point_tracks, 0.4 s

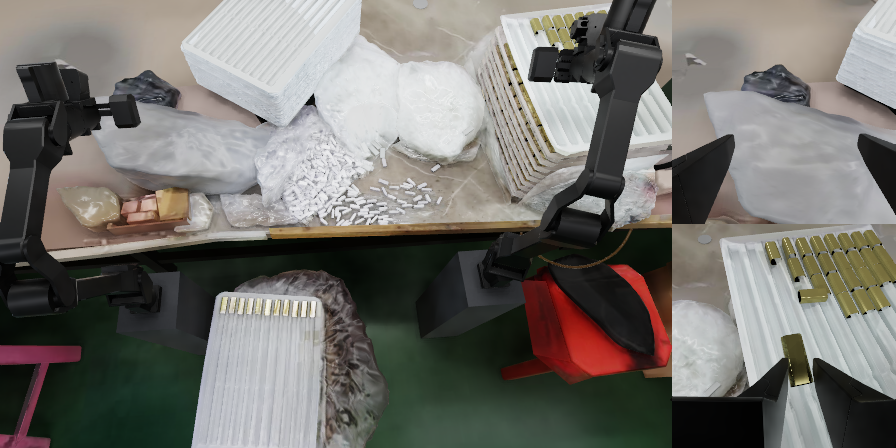R 475 -315 830, 18 -33 93, 98 11 -16, 15. L -488 -246 864, -6 -45 89, 100 -7 3, 86. Camera 989, -1 -38 -92
0: (594.7, 66.6, 0.718)
1: (561.6, 67.9, 0.832)
2: (580.2, 68.7, 0.827)
10: (75.0, 119.8, 0.757)
11: (129.4, 105.3, 0.865)
12: (78.4, 108.4, 0.862)

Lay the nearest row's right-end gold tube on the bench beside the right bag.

0: (531.5, 103.2, 0.741)
1: (509.0, 103.3, 0.857)
2: (524.2, 104.3, 0.852)
10: (75.0, 119.8, 0.757)
11: (129.4, 105.3, 0.865)
12: (78.3, 108.4, 0.862)
